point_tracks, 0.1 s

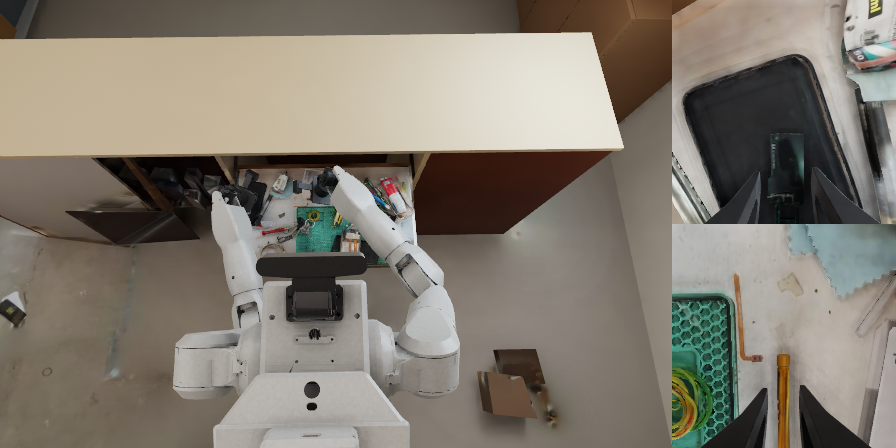R -83 -98 1504, -36 26 90, 1 -96 28, 20. L -318 -97 1498, 21 -5 98, 87 47 -16, 31. Camera 1404, 0 -32 -95
0: (324.7, 187.2, 1.396)
1: (314.0, 202.9, 1.499)
2: (314.2, 193.0, 1.509)
10: (237.0, 197.7, 1.381)
11: (257.0, 201.4, 1.494)
12: (245.7, 195.1, 1.502)

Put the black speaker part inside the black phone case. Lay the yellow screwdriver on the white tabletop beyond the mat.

0: (325.5, 185.5, 1.373)
1: (314.5, 201.9, 1.475)
2: (314.9, 191.4, 1.486)
10: (236.2, 196.4, 1.363)
11: (257.1, 200.7, 1.475)
12: (245.4, 193.8, 1.484)
